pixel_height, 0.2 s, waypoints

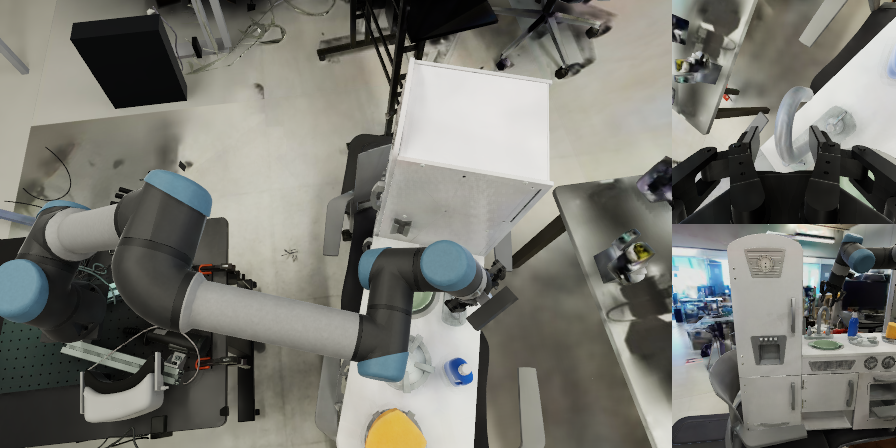R 309 859 230, 49 87 8, -72 45 -53, 46. Camera 1133, 0 91 41, 100 0 0

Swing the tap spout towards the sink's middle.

R485294256500500500501
